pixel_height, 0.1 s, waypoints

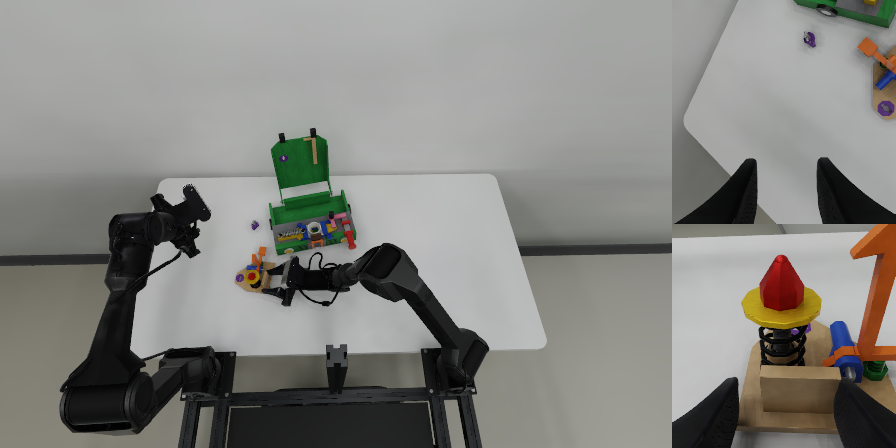R -189 964 364, -94 32 10, 11 1 99, 50. L -327 691 396, -1 85 53, 54 45 -71, 29. Camera 991, 1 87 50, 100 -1 0

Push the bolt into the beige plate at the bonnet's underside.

R276276046502501502503 L190225300501500500499
